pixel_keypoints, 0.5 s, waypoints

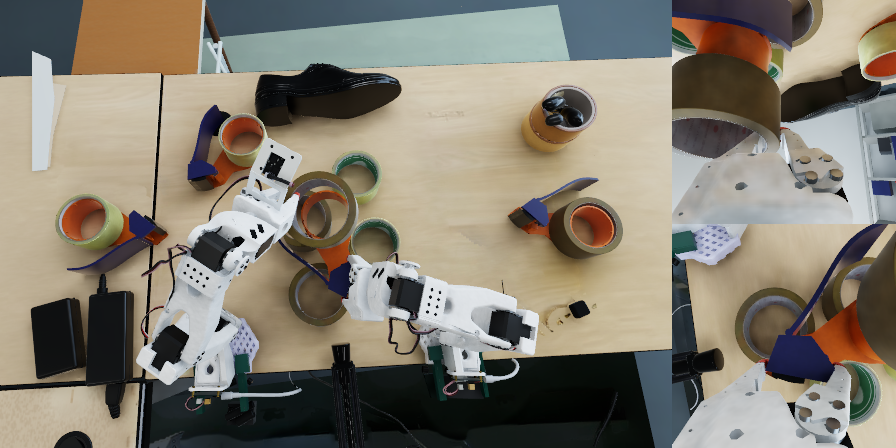R 17 94 573, -38 15 91, 10 -98 20, 53. L -72 -43 533, 38 -43 82, -86 -48 15, 7. Camera 696, 2 -26 -96

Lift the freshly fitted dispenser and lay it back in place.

R551596499510611506511579492 L397534561444459534455469536
